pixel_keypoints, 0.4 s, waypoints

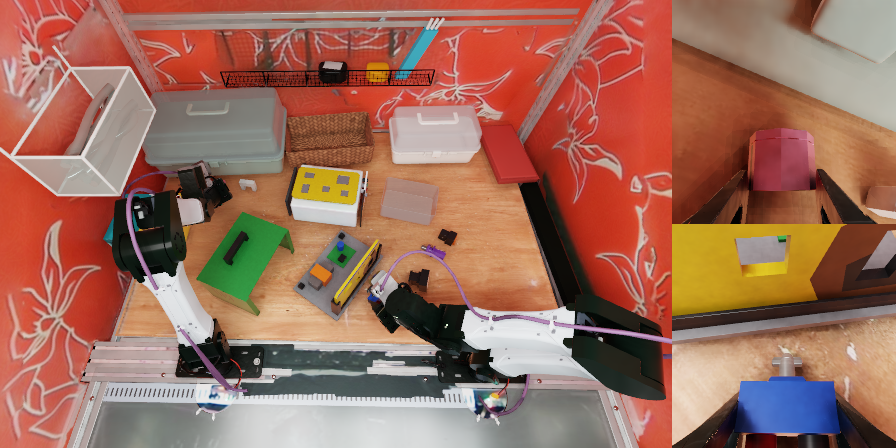R 106 184 843, -46 -14 88, 71 -65 27, 44. L -355 -107 1025, -3 -34 94, 89 -43 -13, 34. Camera 845, -2 -51 -86

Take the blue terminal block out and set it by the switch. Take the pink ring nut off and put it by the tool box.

R573636500539613507544605493 L372463499393440498376455499
